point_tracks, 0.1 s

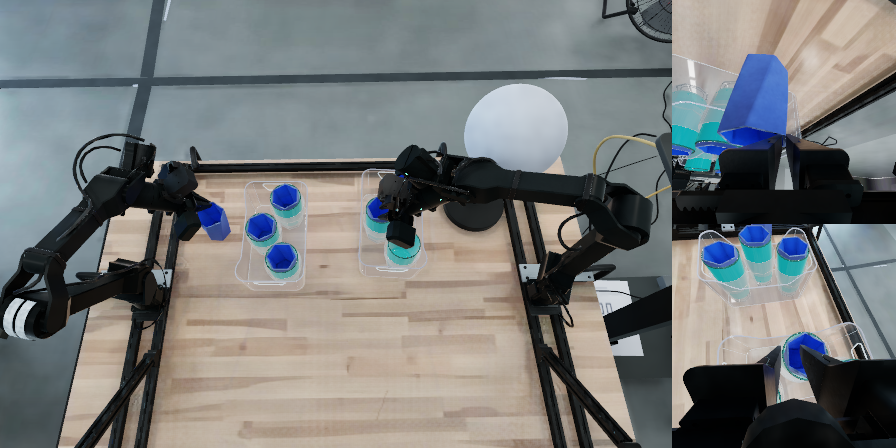R 106 -26 957, -57 23 79, 17 -90 39, 21. L -303 -46 1005, 63 9 77, -42 -80 43, 3. Camera 1018, -1 -43 -90
0: (422.7, 197.1, 0.863)
1: (382.3, 220.5, 0.949)
2: (384.7, 204.2, 0.965)
10: (157.7, 197.7, 0.912)
11: (205.0, 200.7, 1.010)
12: (207.9, 208.4, 1.000)

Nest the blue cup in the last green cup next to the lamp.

0: (422.1, 190.8, 0.839)
1: (380.0, 217.6, 0.922)
2: (381.9, 198.6, 0.941)
10: (153.7, 187.1, 0.870)
11: (203.6, 191.9, 0.968)
12: (206.2, 198.8, 0.959)
